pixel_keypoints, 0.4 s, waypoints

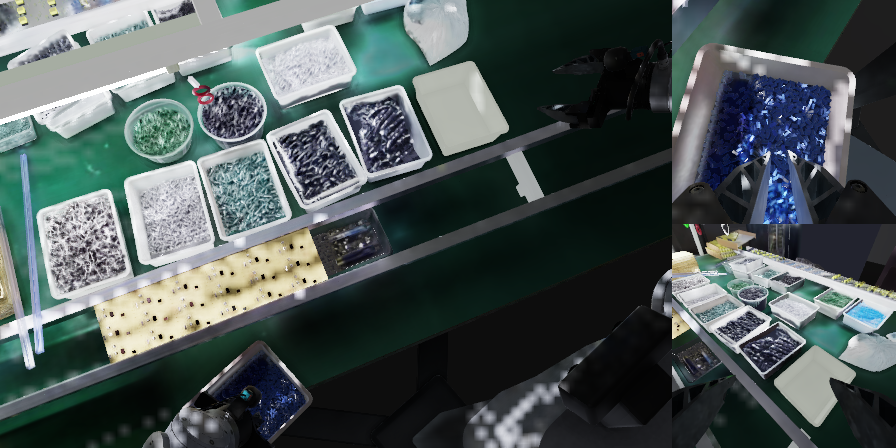R 356 -221 891, -73 -14 67, 46 -83 32, 78. L -146 328 932, 18 11 98, 81 54 -21, 13. Camera 1058, 0 -37 -93

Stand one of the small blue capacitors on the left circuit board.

L400808533428787531414775529
